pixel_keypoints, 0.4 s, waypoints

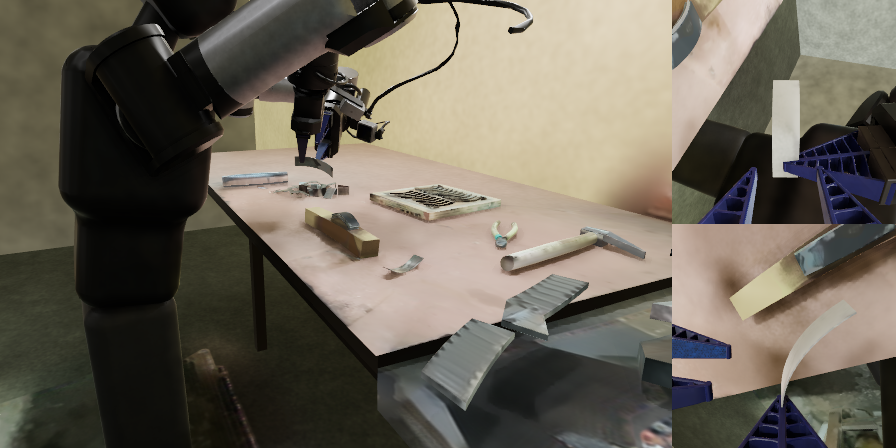R -65 -131 945, -6 77 63, -5 63 -78, 1. L -36 -152 983, -13 62 -77, 6 -77 -64, 41. Camera 328, 0 -95 -30

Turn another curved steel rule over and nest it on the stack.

R465314505464399495463404499 L488359505480372500478415500
